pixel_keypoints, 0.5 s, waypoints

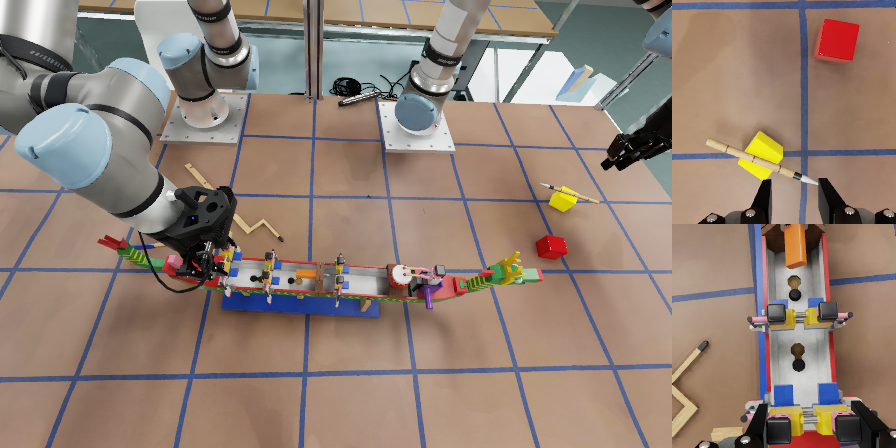R -215 67 544, 19 50 84, -5 86 -50, 57. L 688 -146 697, -6 50 86, -100 -1 -7, 33. Camera 706, 6 -50 -86

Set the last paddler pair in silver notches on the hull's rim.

R354512526394543503389569542 L827355501764412500786413501
